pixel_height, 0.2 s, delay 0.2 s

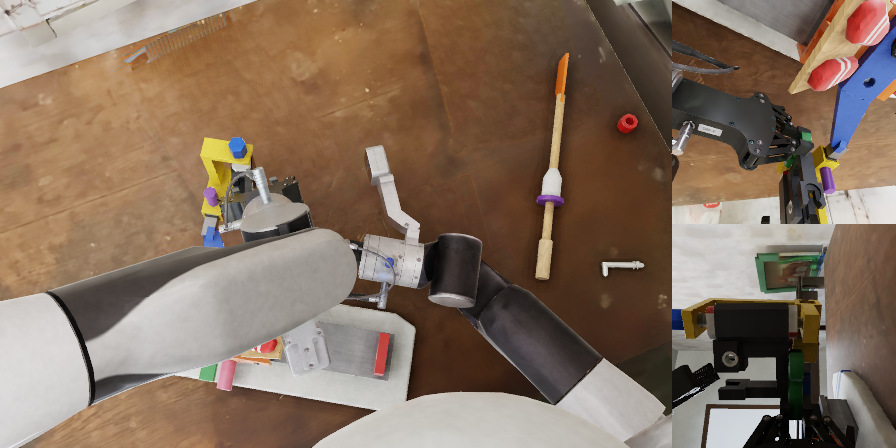R -100 865 235, -98 -1 17, -2 100 -1, 11. L -92 778 266, -20 84 51, -95 -4 -31, 37. Camera 979, 0 96 28, 100 0 0

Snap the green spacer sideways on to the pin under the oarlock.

R257237114500500500489 L242190202496525497501
